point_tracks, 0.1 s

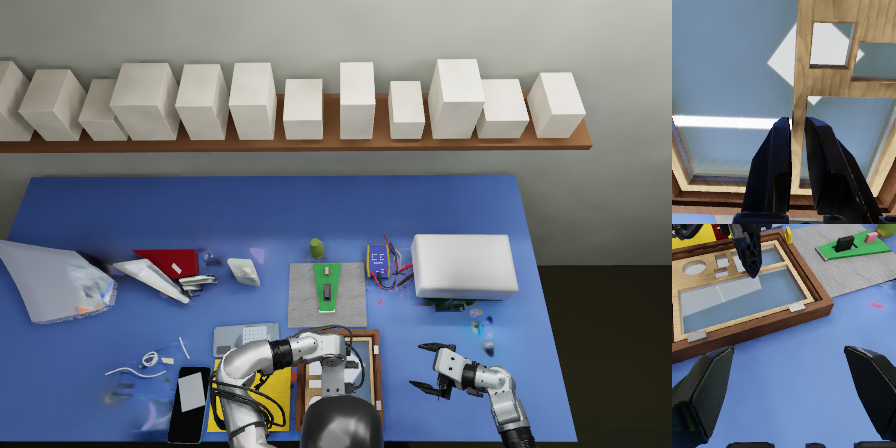R 184 313 965, -81 -2 59, 34 -83 45, 74. L -5 337 1036, 2 49 87, -100 2 1, 9. Camera 1095, -1 -46 -89
0: (472.6, 376.9, 0.894)
1: (413.4, 385.8, 0.944)
2: (424.3, 344.5, 0.986)
10: (332.8, 353.5, 0.931)
11: (327.8, 365.3, 1.036)
12: (340.1, 365.1, 1.036)

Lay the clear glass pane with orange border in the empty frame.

0: (472.5, 377.0, 0.894)
1: (413.2, 386.1, 0.943)
2: (424.2, 344.5, 0.986)
10: (332.5, 354.1, 0.932)
11: (325.2, 365.7, 1.036)
12: (342.2, 365.6, 1.036)
